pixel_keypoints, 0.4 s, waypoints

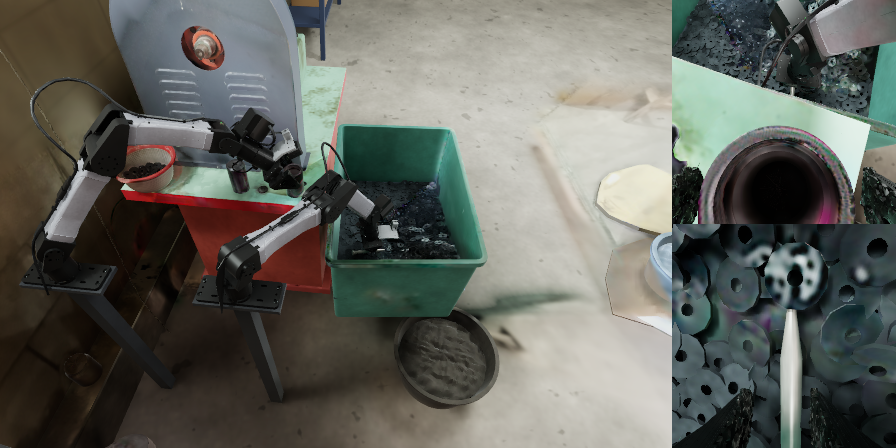R 134 82 1416, 16 51 84, 14 83 -53, 32. L -122 -138 1111, 68 35 64, 23 73 -64, 83. Camera 1258, 0 -66 -75

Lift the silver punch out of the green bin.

R534513511536531508537546511 L414381463454430462448393469
